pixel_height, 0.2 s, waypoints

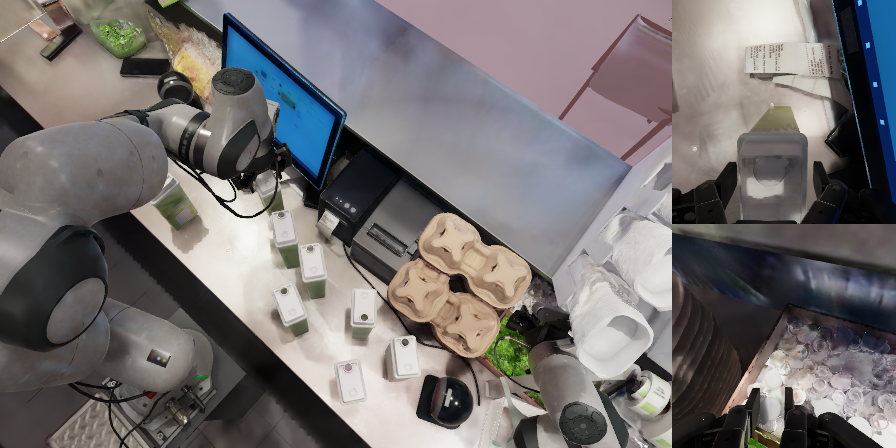R 442 1039 209, 16 74 65, 95 7 -31, 25. L -164 939 494, 0 100 0, 87 0 49, 68. Camera 1106, 0 92 38, 100 0 0

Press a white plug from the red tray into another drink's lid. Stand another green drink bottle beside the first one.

R529313067500500500476 L265182167500499500459
